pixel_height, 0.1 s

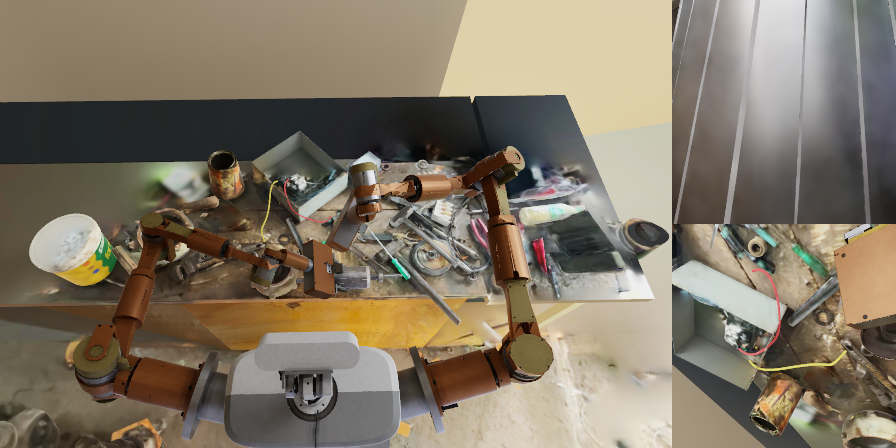R 15 893 505, -18 90 40, -46 29 -84, 84. L 23 1146 449, 67 74 4, 7 -1 -100, 69. Camera 1217, 0 87 49, 100 0 0

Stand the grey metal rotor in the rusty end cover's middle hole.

R341222324500500500501 L344276092502502495459
